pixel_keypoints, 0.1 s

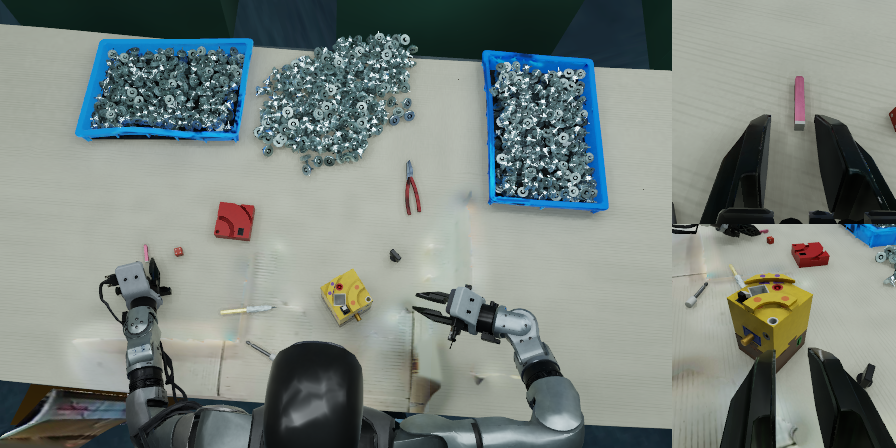R 149 138 1016, -89 -19 41, 32 -90 30, 17. L -389 82 1177, -20 -69 70, 98 -21 7, 25. Camera 1158, 1 -31 -95

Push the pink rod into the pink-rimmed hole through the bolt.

R651642500581629501586604499 L310626504322554503303560504
